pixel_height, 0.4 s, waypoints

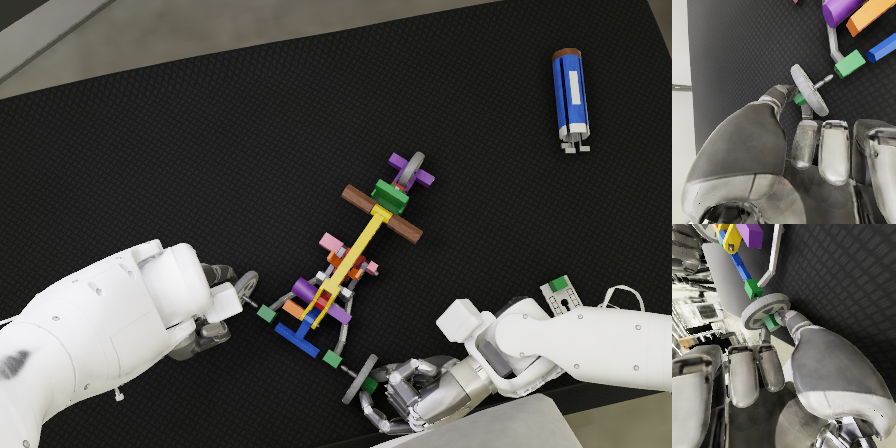R 47 901 13, -84 49 25, 47 40 79, 17, tips -41 -84 194, -39 -110 195, -20 -77 100, 0 -78 94, 18 -84 82. L -150 900 148, 59 70 40, -36 67 -65, 15, tips -41 85 191, -41 109 192, -22 77 101, -3 78 96, 16 84 85. Camera 940, 0 97 26, 100 0 0

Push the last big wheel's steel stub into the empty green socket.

R369384039500501499483t500500500r500500500l500500500 L232290040500499500485t500500500i500500500r500500500
